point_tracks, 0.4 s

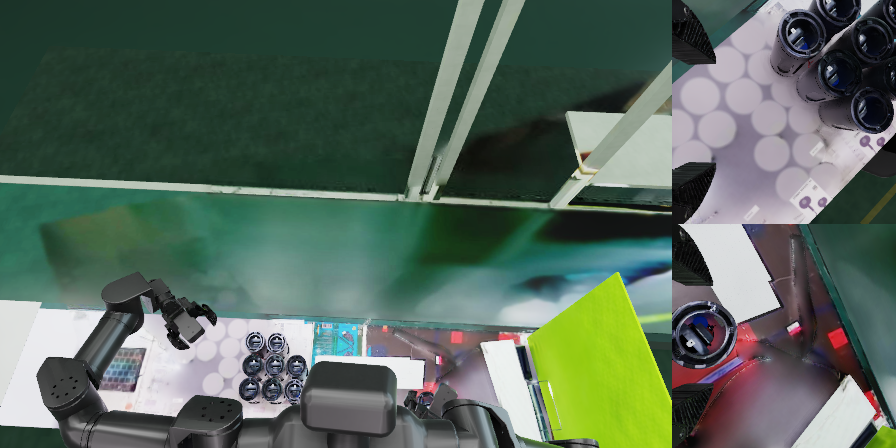R 272 529 1236, 26 5 96, 84 48 -25, 85. L -409 333 1266, 17 62 77, -70 62 -35, 86. Camera 1489, 1 -48 -88
0: (426.4, 420.3, 1.121)
1: (412.7, 393.5, 1.249)
2: (444.7, 414.3, 1.223)
10: (182.5, 316.5, 1.174)
11: (185.7, 347.1, 1.248)
12: (214.4, 322.2, 1.285)

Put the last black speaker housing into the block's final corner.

0: (424.3, 421.4, 1.147)
1: (411.1, 395.0, 1.276)
2: (442.5, 415.5, 1.250)
10: (182.4, 316.5, 1.174)
11: (185.6, 347.1, 1.248)
12: (214.3, 322.1, 1.285)
